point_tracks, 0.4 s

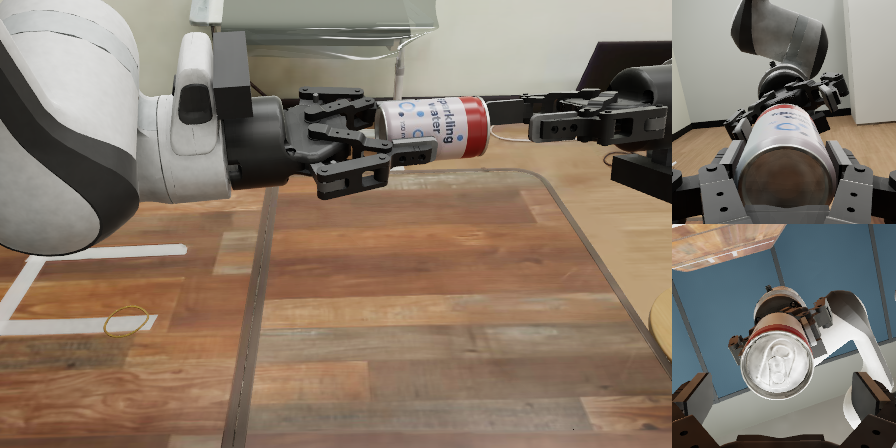R 155 -91 496, -99 10 -12, 15 31 -94, 85. L 62 -81 488, 99 -10 12, 16 67 -73, 50. Camera 465, -2 -83 -56
0: (638.3, 109.7, 0.511)
1: (488.3, 112.7, 0.545)
2: (541.8, 129.8, 0.447)
10: (269.0, 142.2, 0.474)
11: (419.1, 154.0, 0.463)
12: (398.6, 109.5, 0.514)

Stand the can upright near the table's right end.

0: (638.3, 109.8, 0.511)
1: (488.2, 112.8, 0.545)
2: (541.7, 130.1, 0.447)
10: (268.1, 140.2, 0.472)
11: (412.4, 138.0, 0.475)
12: (403.6, 118.9, 0.497)
